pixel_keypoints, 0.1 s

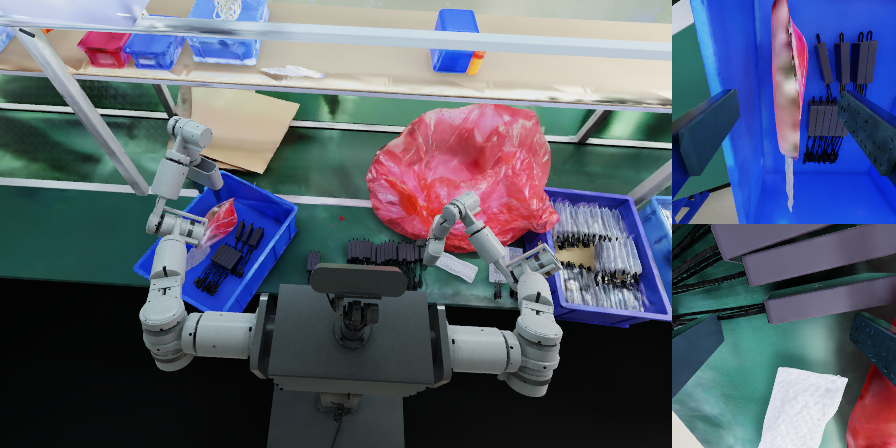R 346 127 1371, -2 51 86, 30 -82 49, 87. L -442 -104 1252, -2 51 86, 89 41 -22, 68. Camera 1275, 2 -51 -86

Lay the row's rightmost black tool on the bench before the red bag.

R598524505587562507592530502 L364423500386464499364448501
